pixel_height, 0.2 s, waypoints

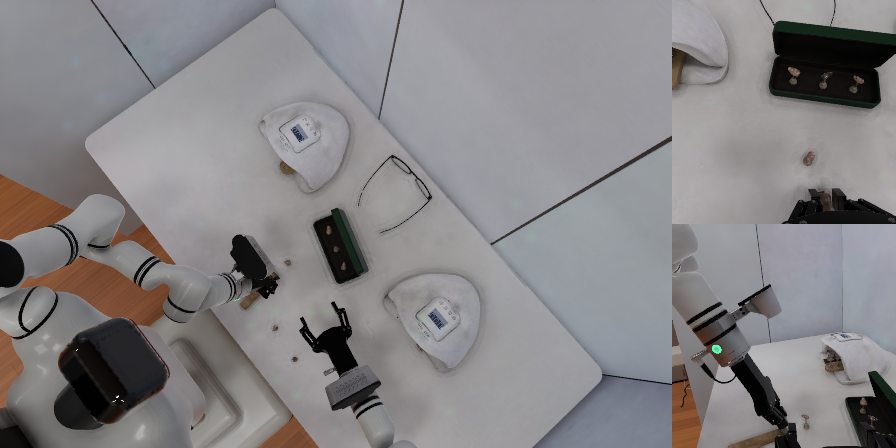R -30 1209 42, -44 35 83, 89 8 44, 66. L -144 1294 137, 35 91 22, 53 0 -85, 17. Camera 1335, 0 98 19, 100 0 0

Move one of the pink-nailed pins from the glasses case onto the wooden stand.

L270274060499500501501
